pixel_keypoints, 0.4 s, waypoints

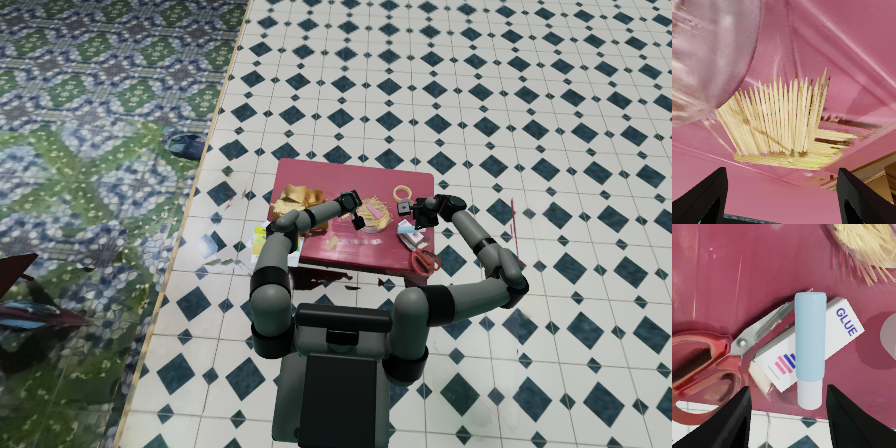R 292 -4 1275, -22 46 86, -6 -89 46, 40. L 24 -72 1413, -23 9 97, -85 46 -24, 58. Camera 1259, 2 -47 -88

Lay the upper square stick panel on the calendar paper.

R595474500581511498579486502 L516465511498482506515466512
